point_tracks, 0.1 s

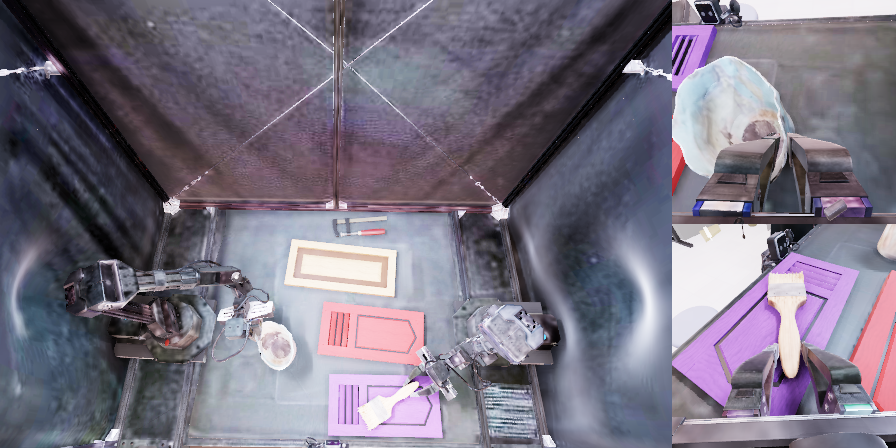R 215 477 1118, -76 61 21, -52 -78 36, 27. L -227 323 1103, 19 88 43, -98 18 8, 5. Camera 1241, 1 -43 -90
0: (444.2, 366.8, 1.092)
1: (414.8, 396.2, 1.109)
2: (405.4, 381.1, 1.126)
10: (244.4, 303.8, 1.051)
11: (252.4, 337.7, 1.104)
12: (261.0, 336.4, 1.102)

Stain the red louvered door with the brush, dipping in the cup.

0: (445.4, 366.0, 1.077)
1: (414.5, 394.2, 1.096)
2: (407.2, 382.5, 1.109)
10: (244.4, 303.8, 1.051)
11: (252.9, 337.6, 1.104)
12: (260.6, 336.4, 1.102)
